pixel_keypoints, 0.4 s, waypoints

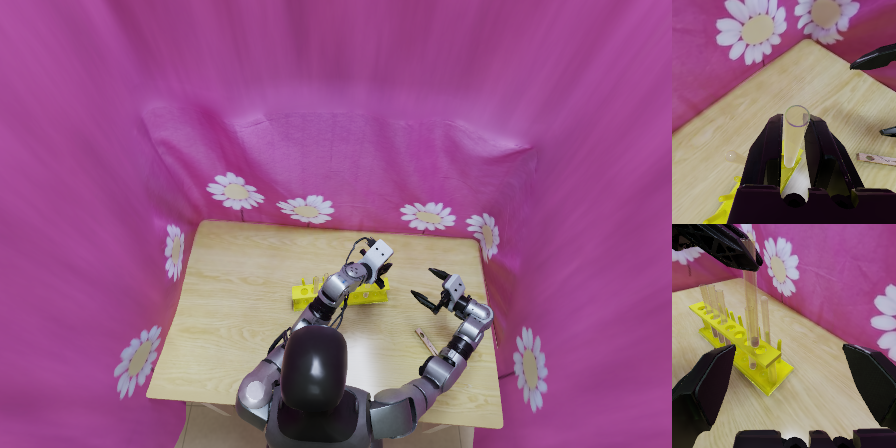R 242 160 1063, -74 -45 50, 66 -62 43, 82. L 141 106 1049, 65 -15 75, 63 65 -42, 14. Camera 1172, 1 -54 -84

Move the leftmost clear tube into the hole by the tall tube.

R626622500576605500597568500 L525578504551559510546552503
